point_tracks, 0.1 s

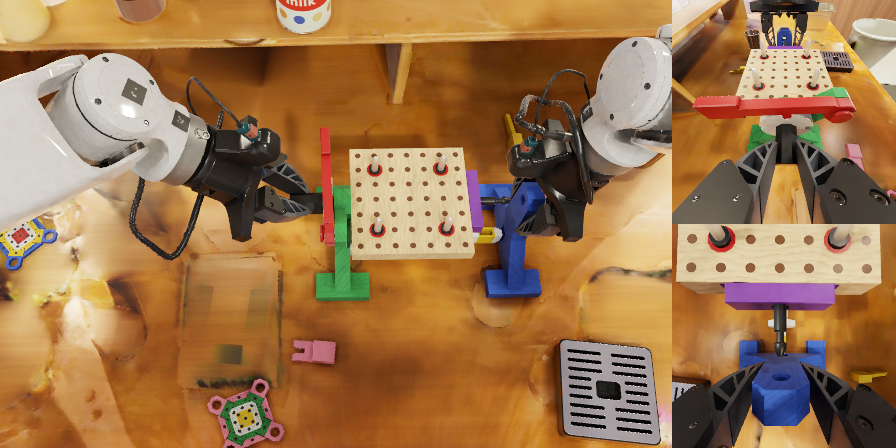R 239 -17 763, -25 41 88, -2 -91 42, 43. L -39 -25 732, 69 29 66, 2 91 -42, 24. Camera 784, 0 -42 -91
0: (586.3, 162.9, 0.657)
1: (531.2, 233.8, 0.749)
2: (523.7, 188.3, 0.776)
10: (221.8, 168.0, 0.653)
11: (303.6, 219.9, 0.723)
12: (303.8, 187.1, 0.742)

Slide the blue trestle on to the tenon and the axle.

0: (580.8, 163.1, 0.657)
1: (523.9, 218.4, 0.758)
2: (521.6, 204.1, 0.766)
10: (221.8, 168.0, 0.654)
11: (303.6, 210.8, 0.728)
12: (303.7, 195.9, 0.737)
